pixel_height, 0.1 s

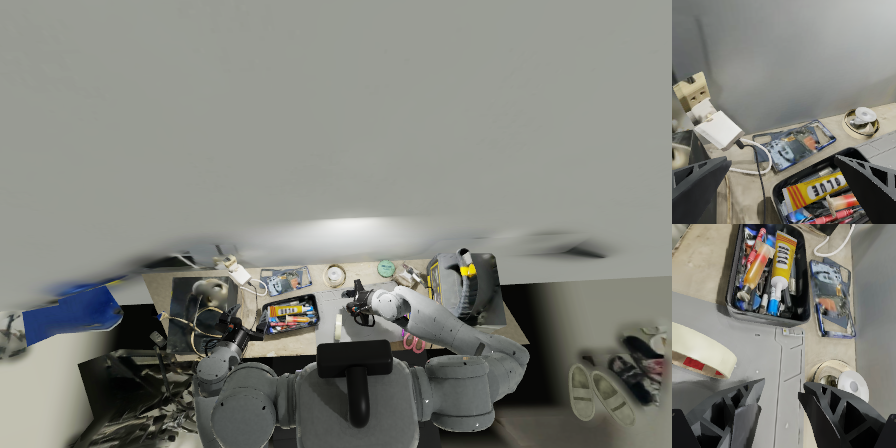R 26 1364 283, -61 77 19, -18 -36 91, 31. L -271 1248 231, 21 57 80, 97 -3 -24, 79. Camera 1473, 0 92 39, 100 1 0

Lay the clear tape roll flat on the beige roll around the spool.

R347301108528464490499
